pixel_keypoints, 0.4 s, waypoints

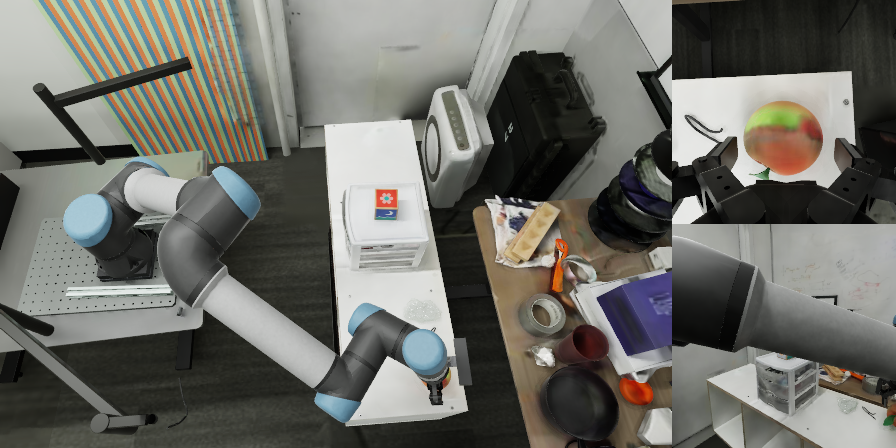R 234 354 1021, 26 44 86, 1 89 -46, 85. Camera 1134, -1 -46 -89

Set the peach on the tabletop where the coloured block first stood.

R595711528596688526602759524
